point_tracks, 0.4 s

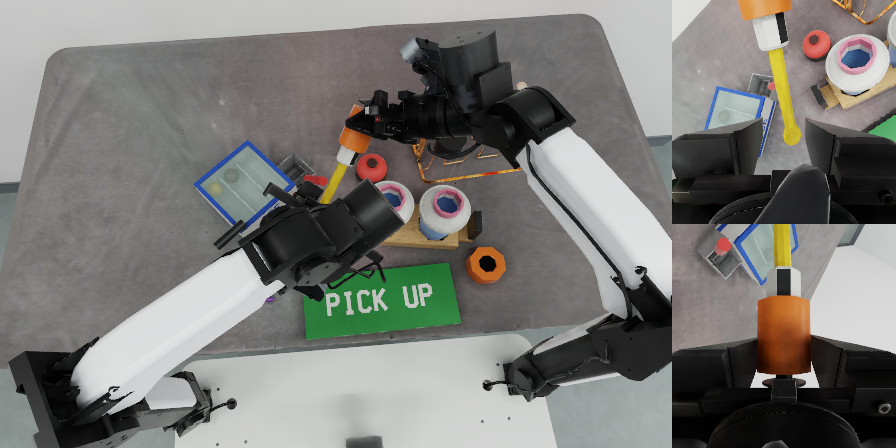R 36 -148 591, -78 -8 63, -63 7 -77, 42. L -15 -24 586, -2 -30 95, 82 54 18, 36. Camera 796, -1 -35 -94
0: (436.7, 116.5, 0.516)
1: (372.4, 125.8, 0.615)
2: (347.8, 120.7, 0.567)
10: (324.7, 234.0, 0.472)
11: (341.3, 217.7, 0.592)
12: (309.6, 196.7, 0.581)

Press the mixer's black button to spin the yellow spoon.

0: (522.0, 111.9, 0.478)
1: (434.9, 112.8, 0.565)
2: (421.2, 126.7, 0.536)
10: (355.4, 208.9, 0.451)
11: (397.3, 191.3, 0.550)
12: (385.4, 183.3, 0.555)
